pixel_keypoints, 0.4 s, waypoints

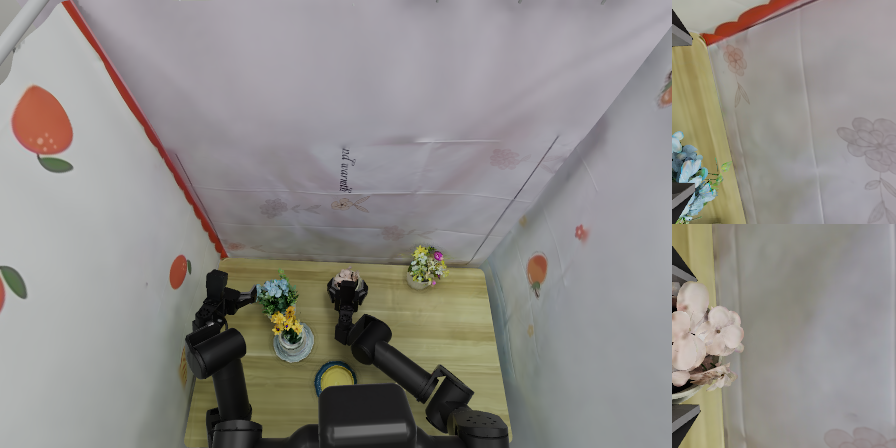R 42 196 1305, 7 -57 82, 100 8 -3, 94. L -295 173 1140, 20 -43 88, 97 23 -11, 107. Camera 1329, 1 -49 -87

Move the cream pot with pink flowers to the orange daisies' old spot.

R510621475501581477522584478
